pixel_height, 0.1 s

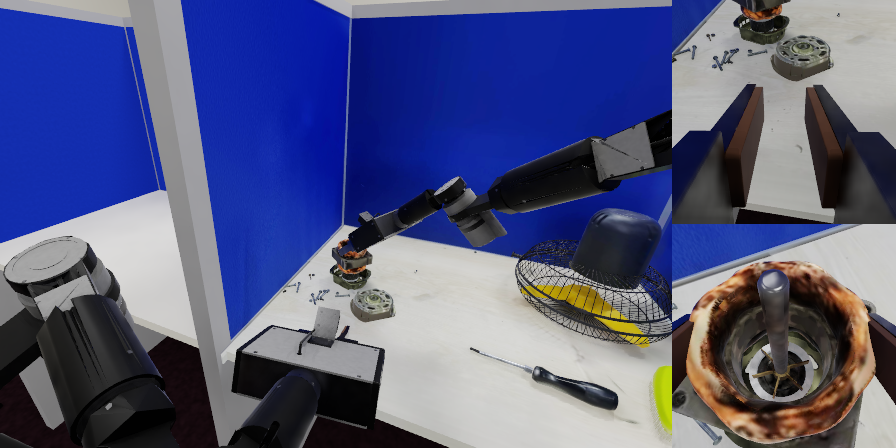R 52 370 681, -51 68 53, 72 0 69, 65. L 10 333 354, 22 41 89, 97 1 -24, 17. Base. Camera 472, 1 42 91, 100 -3 0

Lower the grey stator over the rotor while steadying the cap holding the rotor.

R353250091500500500460 L337332139500500500499 B500500500
